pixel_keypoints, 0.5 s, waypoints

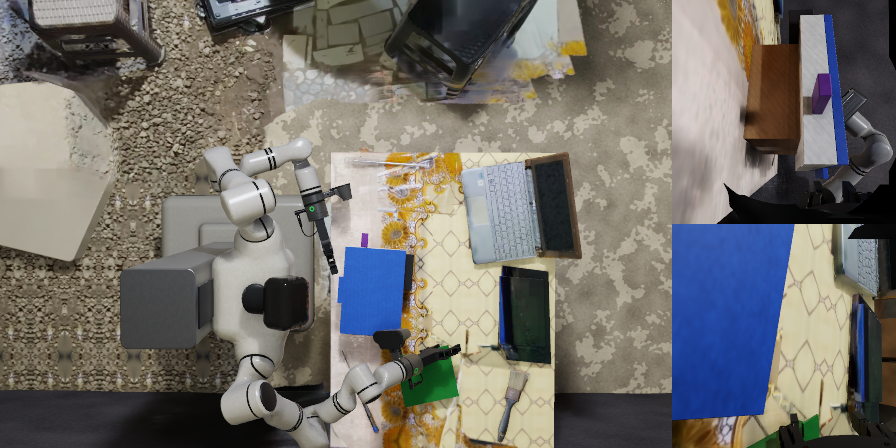R 298 337 1954, 69 -16 70, 69 -12 -71, 62. L -6 119 1904, 29 96 3, 0 3 -100, 26. Camera 1998, -1 3 -100

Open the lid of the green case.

R587708487603688487627688487 L486506501499572504499570499
